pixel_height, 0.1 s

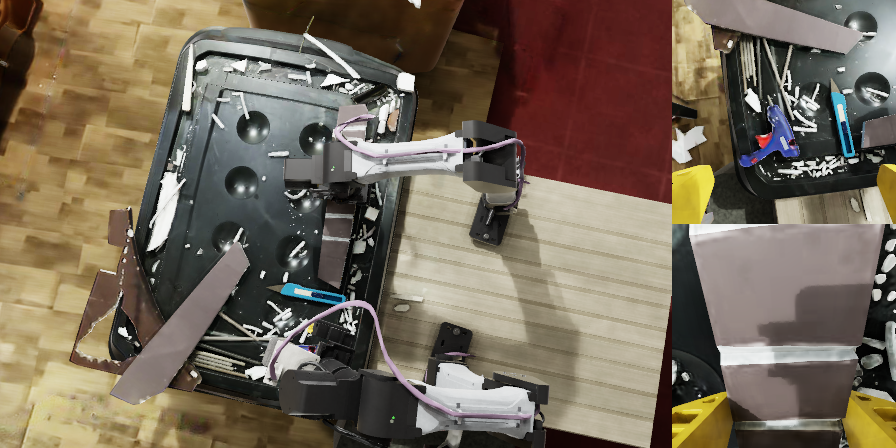R 12 1224 211, 3 100 -1, 99 -3 -13, 59. L -55 992 -109, -46 87 17, 34 0 94, 94. Camera 1259, 0 99 12, 100 0 0

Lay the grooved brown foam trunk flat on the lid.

R344190043501500502496
